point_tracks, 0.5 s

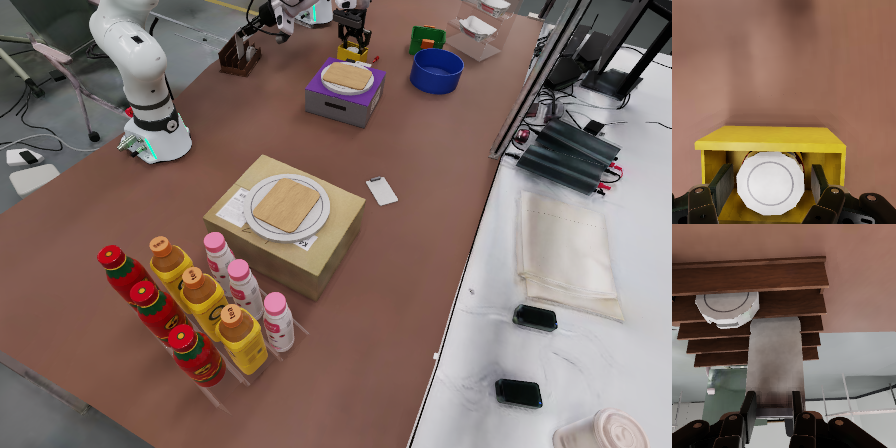R -353 -728 1370, -83 20 51, -20 76 -62, 33. L 69 -733 1533, -8 63 77, -86 -44 27, 65. Camera 841, 6 -59 -80
0: (266.1, 16.0, 1.308)
1: (245.4, 28.8, 1.387)
2: (240.3, 34.8, 1.353)
10: (356.0, 21.2, 1.441)
11: (343.8, 48.1, 1.545)
12: (361.1, 54.4, 1.522)

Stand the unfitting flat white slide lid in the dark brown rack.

0: (264.9, 17.6, 1.315)
1: (243.1, 31.1, 1.384)
2: (241.1, 33.6, 1.373)
10: (355.9, 21.2, 1.441)
11: (343.7, 48.1, 1.545)
12: (361.1, 54.4, 1.522)
